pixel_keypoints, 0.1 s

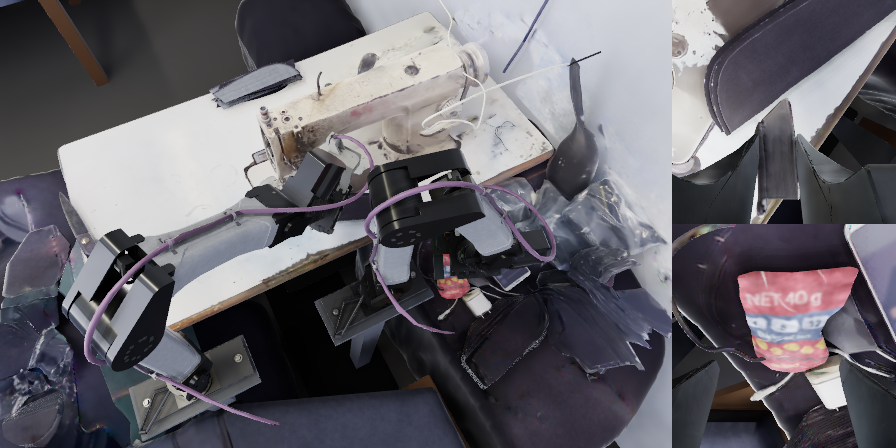R 262 94 940, -4 1 100, 100 -6 4, 86. L -15 -22 865, 33 -17 93, 86 47 -22, 25. Camera 857, -1 -44 -90

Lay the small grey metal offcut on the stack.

R639573500593567500643562500 L485481514519463504503450503
